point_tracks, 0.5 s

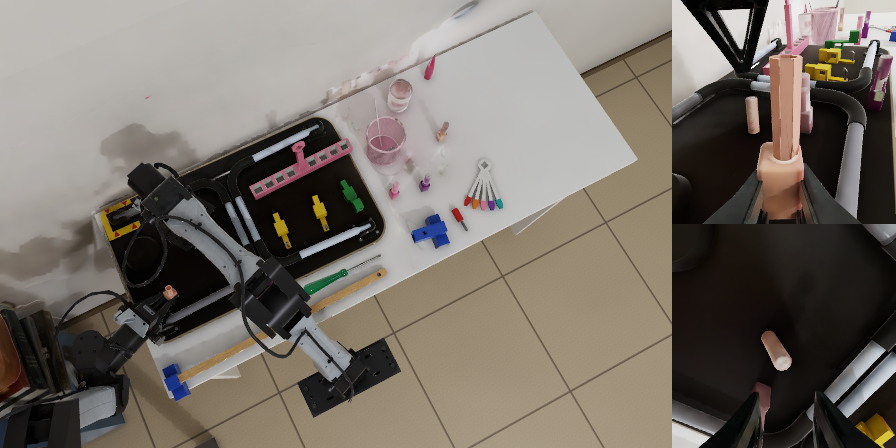R -291 12 1173, -5 21 98, 48 -86 20, 32. L -345 149 1166, 60 -70 39, 78 62 -7, 19. Camera 1249, 0 -26 -97
0: (184.0, 217.2, 1.056)
1: (189.7, 240.5, 1.168)
2: (202.9, 219.0, 1.179)
10: (126.5, 341.3, 1.120)
11: (176.5, 301.8, 1.165)
12: (162.2, 290.0, 1.168)

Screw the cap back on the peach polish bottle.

0: (178.4, 222.9, 1.071)
1: (187.3, 247.9, 1.182)
2: (200.4, 226.7, 1.193)
10: (126.5, 341.3, 1.120)
11: (174.8, 300.4, 1.166)
12: (164.0, 291.4, 1.168)
